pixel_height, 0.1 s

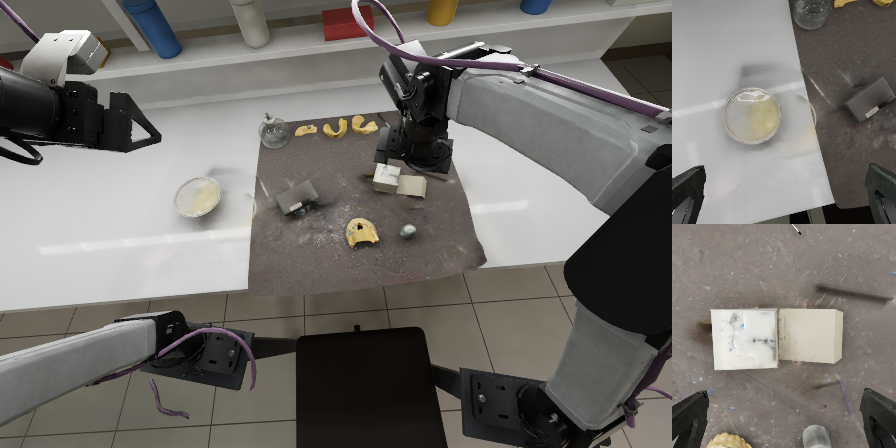R 122 441 341, 5 96 27, 97 2 -25, 85. L -324 253 269, 8 88 47, 99 -1 -15, 90. Camera 557, -6 91 42, 100 7 0

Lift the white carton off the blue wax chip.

R397163100497503498499
